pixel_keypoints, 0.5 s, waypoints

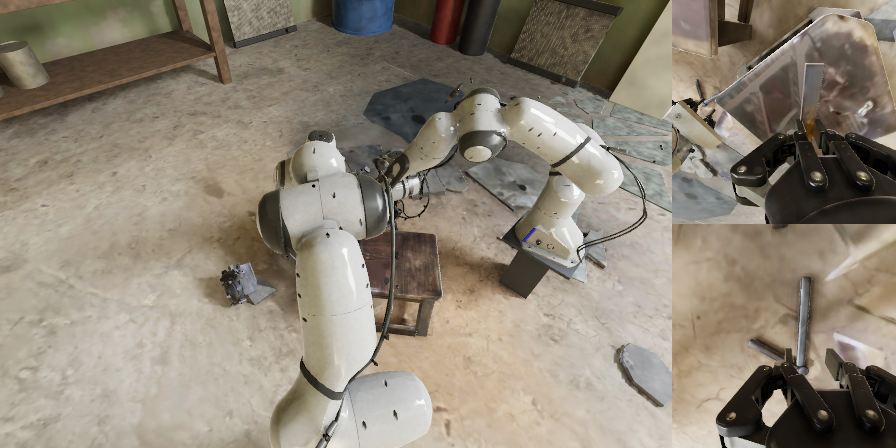R 226 -29 1572, 0 67 74, -57 -61 55, 48. L -52 -77 1247, -4 45 89, -99 11 -10, 19. Camera 1214, 0 -67 -74

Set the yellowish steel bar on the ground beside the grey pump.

R553461500556498498545483502 L472459439470488444478488443
